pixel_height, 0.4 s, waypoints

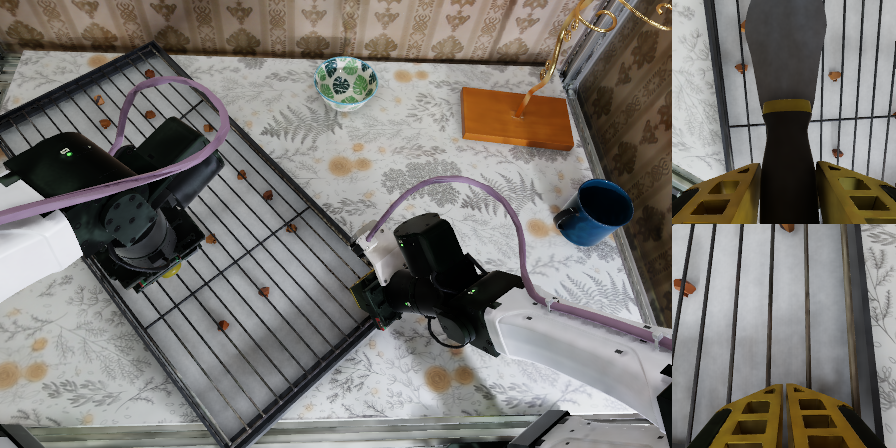R 86 680 263, -52 78 34, 71 18 68, 0. L -174 558 247, -9 97 23, 75 -9 66, 30. Camera 727, 6 88 48, 100 -7 0

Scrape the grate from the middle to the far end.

R366297033495501494500 L166278167497498501470
